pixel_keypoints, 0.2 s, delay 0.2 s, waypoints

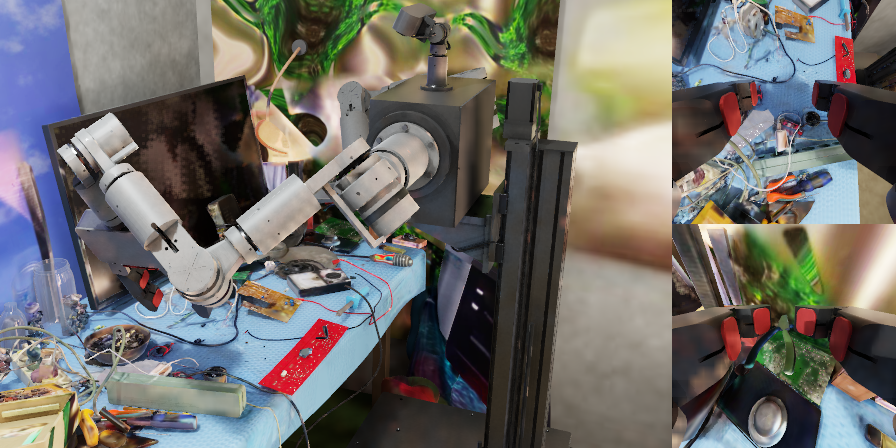R 4 -75 2420, -4 5 100, 100 -2 4, 8. L -322 164 1637, 24 59 77, 92 11 -37, 106. Camera 866, 0 -94 -34

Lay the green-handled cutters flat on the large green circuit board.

R504461503499465503505465503 L321571500373625500319611501
